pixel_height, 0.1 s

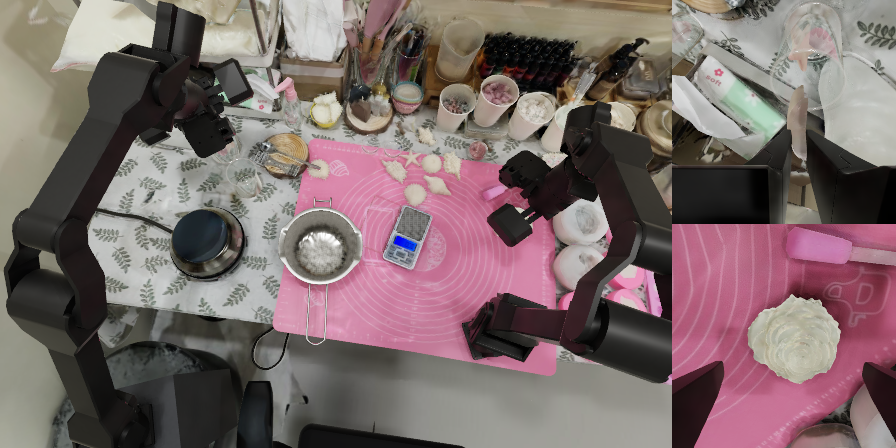R 336 681 241, 0 100 -1, 83 1 55, 86. L -233 583 409, -7 87 49, -90 15 -40, 6. Camera 742, -1 95 32, 100 1 0

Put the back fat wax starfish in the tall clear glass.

R519219041500499500500 L206111145494499498494
